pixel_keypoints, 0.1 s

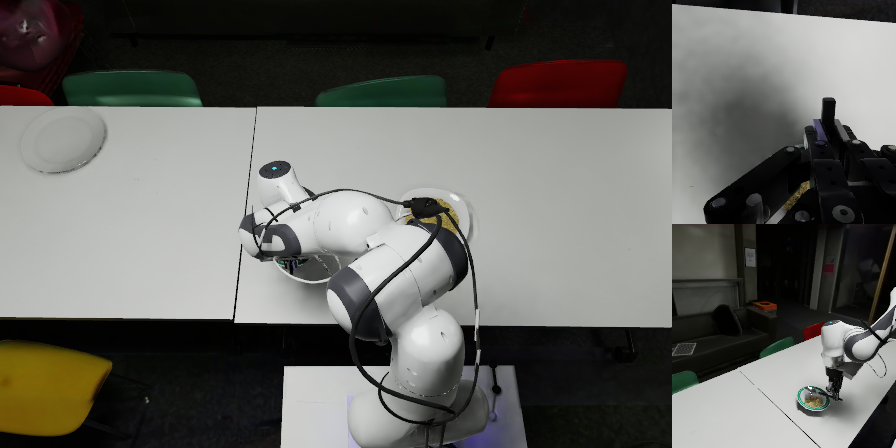R -118 107 1345, 3 65 76, -100 8 -3, 9. Camera 1363, -1 -46 -89

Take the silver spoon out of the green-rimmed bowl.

R462520499469560502462560502
